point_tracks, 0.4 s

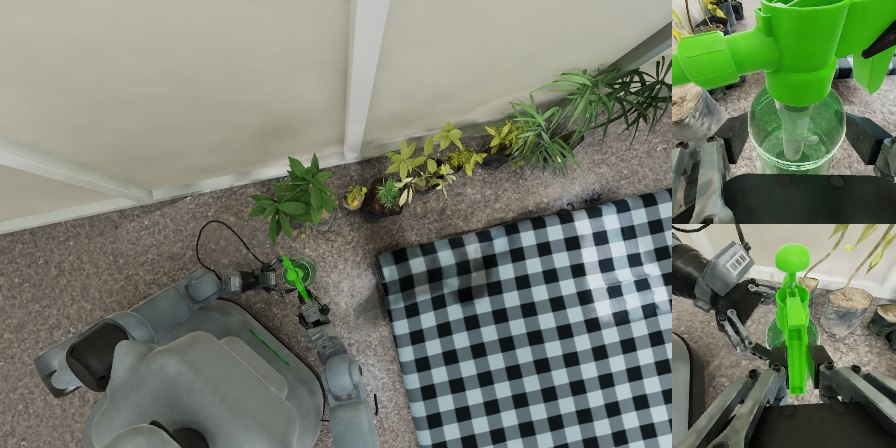R -102 196 1189, -39 -62 68, 86 -51 3, 18. L -119 159 1258, 88 -7 46, 12 99 -8, 82. Camera 1441, -1 -9 -100
0: (316.6, 320.4, 1.107)
1: (296.8, 292.3, 1.188)
2: (307.7, 285.7, 1.189)
10: (261.9, 279.1, 1.202)
11: (300.2, 290.2, 1.254)
12: (296.7, 258.1, 1.262)

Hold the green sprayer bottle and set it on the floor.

0: (316.9, 319.3, 1.125)
1: (299.8, 290.2, 1.206)
2: (305.6, 286.7, 1.207)
10: (263.0, 279.1, 1.220)
11: (300.5, 288.0, 1.273)
12: (297.5, 260.4, 1.280)
